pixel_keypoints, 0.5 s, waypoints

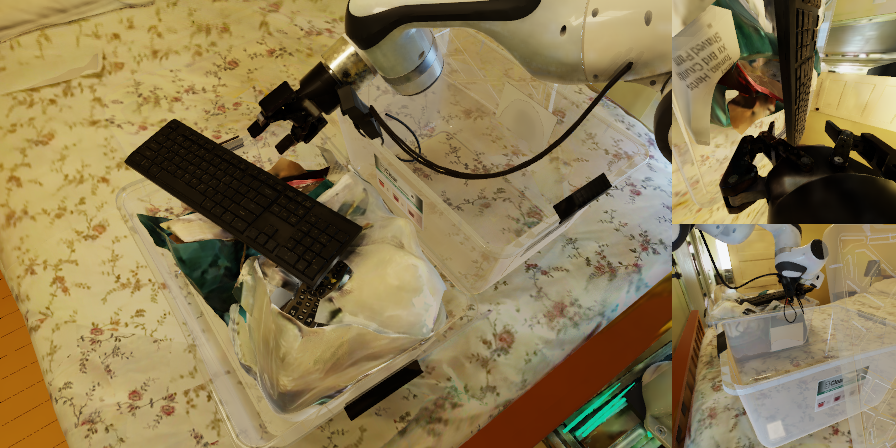R -126 -142 848, -76 62 21, -39 -17 -91, 88. Camera 908, -1 -57 -82

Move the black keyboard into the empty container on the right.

R443353516410428516375405518
